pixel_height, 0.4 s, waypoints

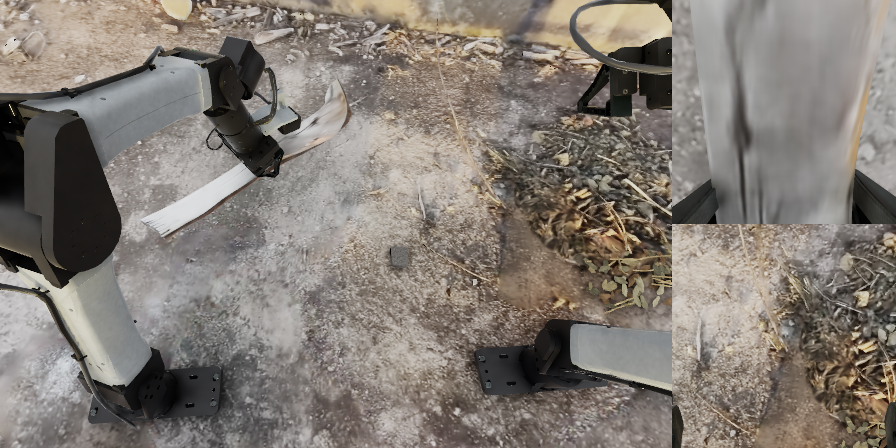R 354 294 320, -4 87 49, 100 1 6, 98. L -144 531 413, 15 97 17, 68 3 -74, 57. Camera 617, 0 89 46, 100 1 0

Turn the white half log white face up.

R627101324 L267163084497547496460
